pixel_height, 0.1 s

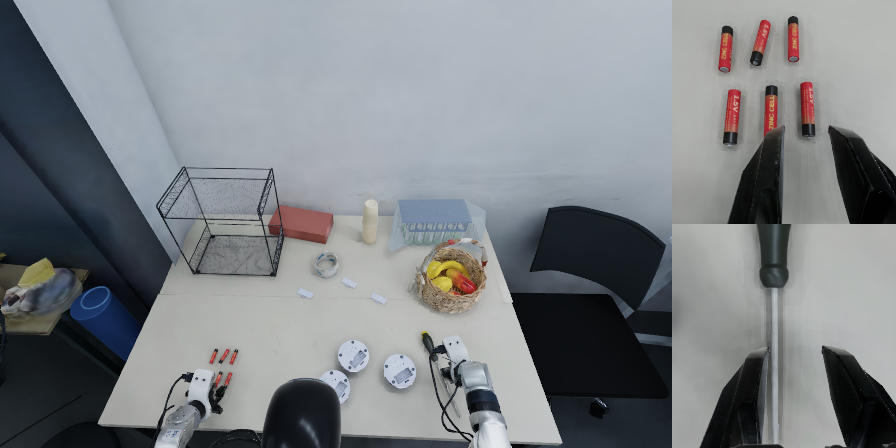R 286 958 355, -7 92 39, 98 -1 21, 31. L -342 961 324, 14 67 73, 98 0 -19, 25. Camera 1000, -2 72 70, 100 3 0

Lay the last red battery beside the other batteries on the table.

R450368078520498507509 L216383075519500496514
